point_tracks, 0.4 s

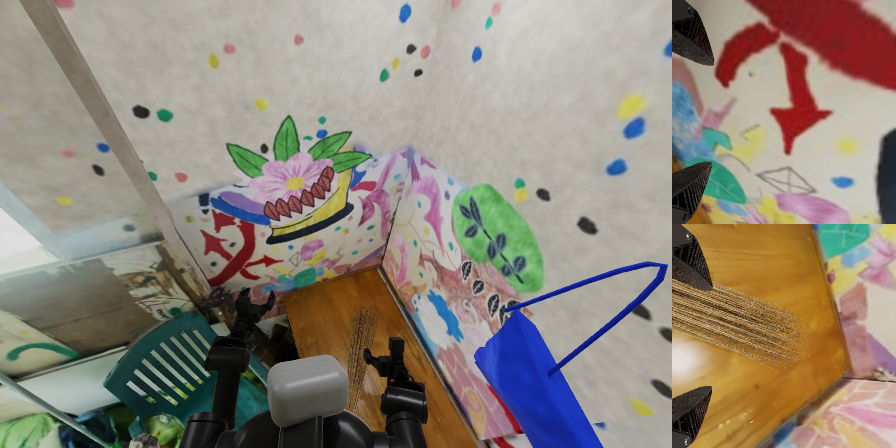R 175 511 1161, -13 -4 99, 99 5 14, 92. L -326 282 1235, 10 -51 85, 99 12 -5, 92. Camera 1340, 3 -69 -72
0: (387.6, 363.5, 1.042)
1: (365.1, 348.2, 1.153)
2: (391.6, 348.0, 1.168)
10: (252.0, 309.4, 1.133)
11: (274.3, 290.0, 1.233)
12: (249.2, 286.7, 1.238)

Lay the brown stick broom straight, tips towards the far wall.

0: (377.4, 377.3, 1.032)
1: (357.4, 361.0, 1.148)
2: (384.3, 364.4, 1.155)
